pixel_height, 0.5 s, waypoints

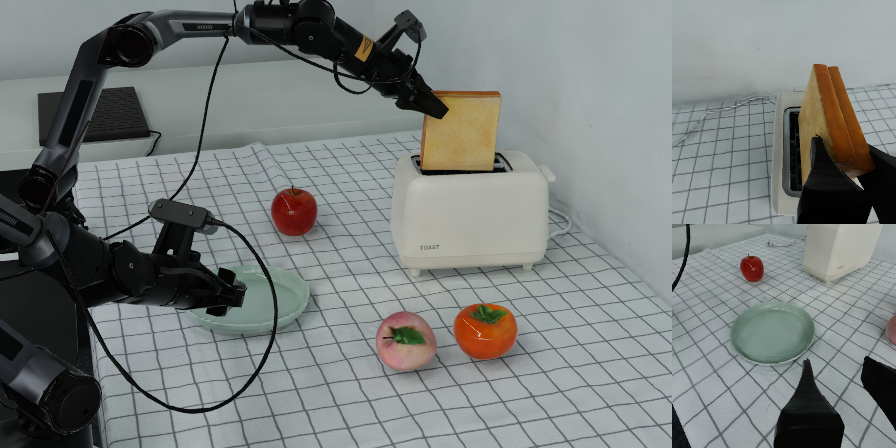R -142 557 1074, 43 48 77, 87 0 -49, 46. L 147 423 1396, 81 58 11, 13 1 -99, 25. Camera 679, 0 40 92, 100 0 0

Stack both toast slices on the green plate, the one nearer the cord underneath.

R221288121500500500501 L437094273501500496498
